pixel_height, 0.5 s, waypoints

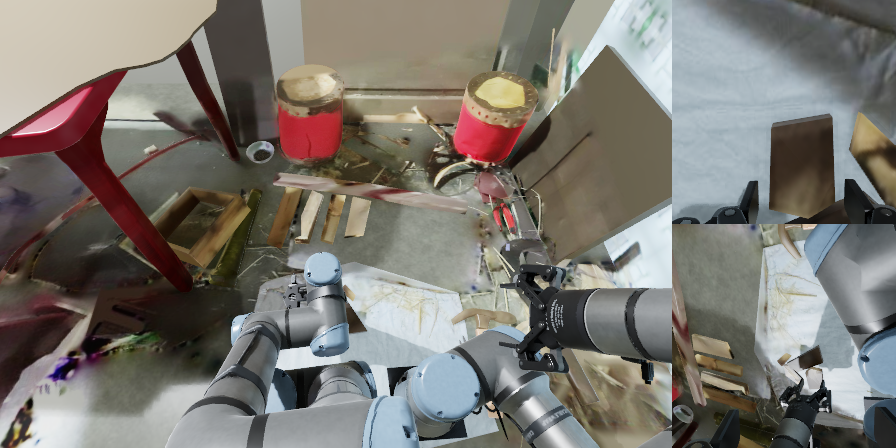R 259 573 194, -32 88 35, -14 32 -94, 88. L -43 964 316, 0 100 -1, -2 1 100, 61. Camera 1006, -2 84 55, 100 2 0

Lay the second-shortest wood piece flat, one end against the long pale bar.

R504315434500500500501 L328323017501500499501
